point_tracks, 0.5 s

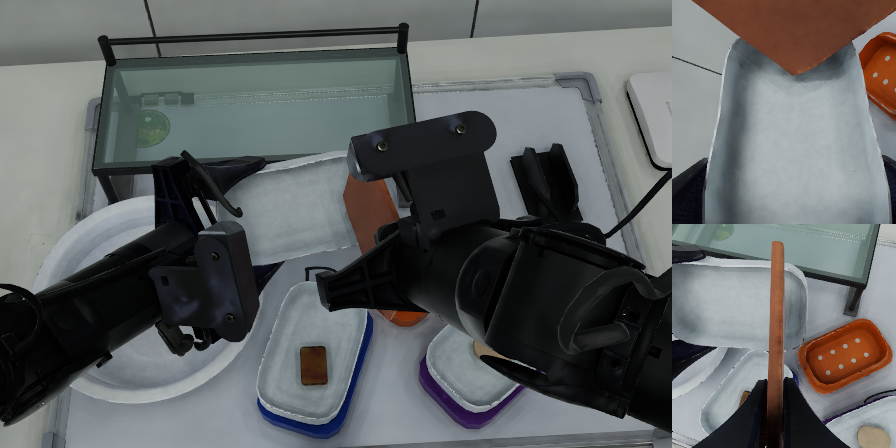R 41 13 549, -26 -11 96, 94 -25 23, 5. L -63 -6 630, 61 -40 69, 15 91 39, 77. Camera 729, -1 -52 -85
0: (468.0, 272.8, 0.434)
1: (378.0, 248.1, 0.546)
2: (412.1, 238.8, 0.552)
10: (139.8, 284.9, 0.548)
11: (268.4, 270.9, 0.649)
12: (244.8, 159.3, 0.611)

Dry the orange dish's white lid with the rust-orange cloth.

0: (461.5, 256.2, 0.443)
1: (379.1, 234.2, 0.556)
2: (405.5, 227.2, 0.561)
10: (139.4, 284.7, 0.548)
11: (266.7, 264.7, 0.647)
12: (245.9, 166.0, 0.614)
